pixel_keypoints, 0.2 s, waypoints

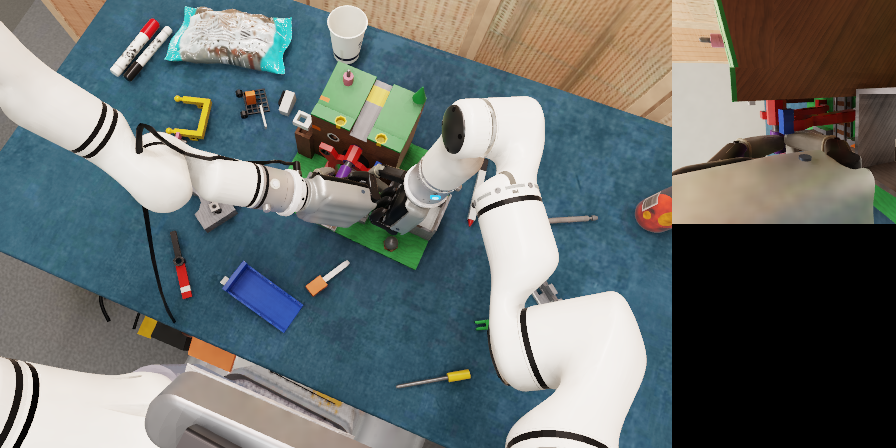R 51 -78 722, -73 -51 46, 25 44 87, 0, tips -4 84 121, -1 110 126, -9 86 77, -27 86 72, -46 90 69. L 6 -76 730, 8 -57 82, 81 51 28, 23, tips -2 72 134, 0 120 141, 10 86 85, 28 87 81, 46 93 78. Camera 767, 0 -30 -95

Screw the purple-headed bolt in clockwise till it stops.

Ri500500500 L498491496517441495493415492t500501500i500499500
